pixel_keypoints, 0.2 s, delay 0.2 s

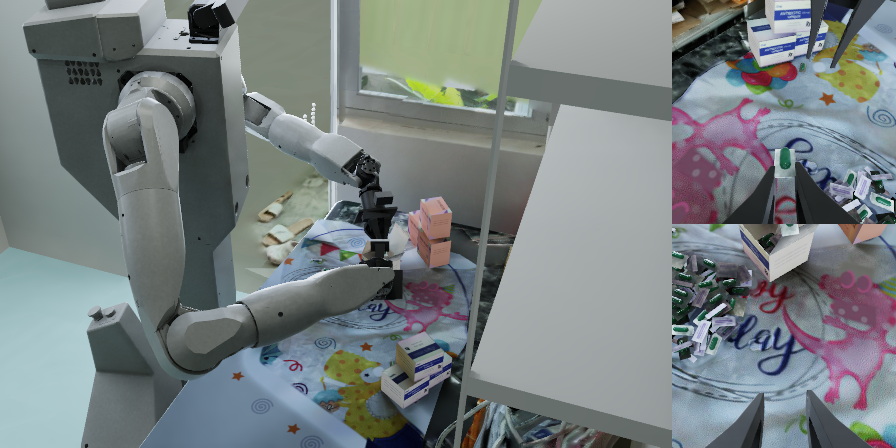R 107 153 1865, 10 20 97, 99 0 -10, 25. L 116 54 1980, 18 89 -42, -97 8 -24, 12. Camera 1311, 0 -83 -56

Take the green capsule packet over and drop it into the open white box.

R546600491537634484560632484 L526463505541527514547524515
